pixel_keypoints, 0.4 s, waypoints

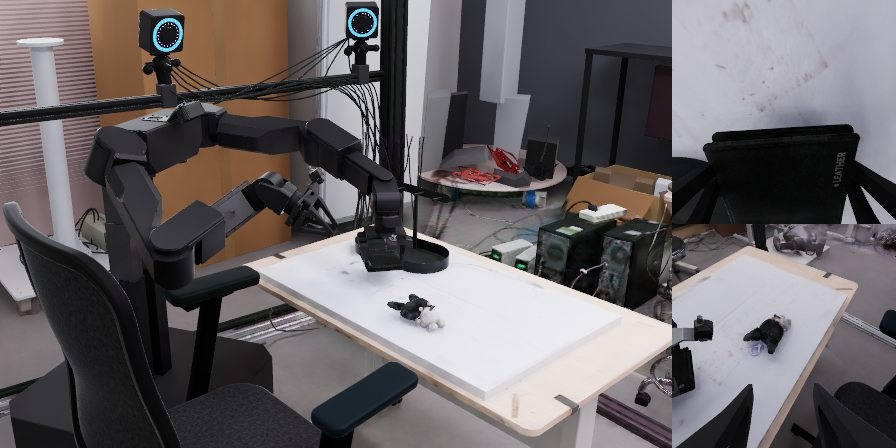R -14 9 1664, 83 55 -4, -26 33 -91, 45. L 123 99 1890, -2 93 38, -99 2 -10, 89. Camera 797, 0 -94 -34

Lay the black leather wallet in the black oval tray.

R451463500498498502490514498 L557480517545542524571544512
